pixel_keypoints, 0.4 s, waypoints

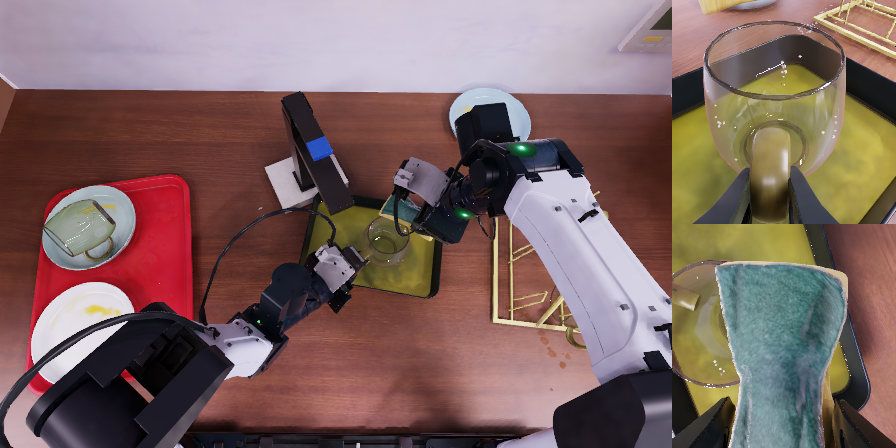R 150 -12 613, -28 21 94, 49 -81 32, 45. L 43 68 661, 74 -41 53, 62 73 -29, 17. Camera 707, 0 -36 -93

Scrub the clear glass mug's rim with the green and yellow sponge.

R634456505587493516592479492 L473604500526561504520548496
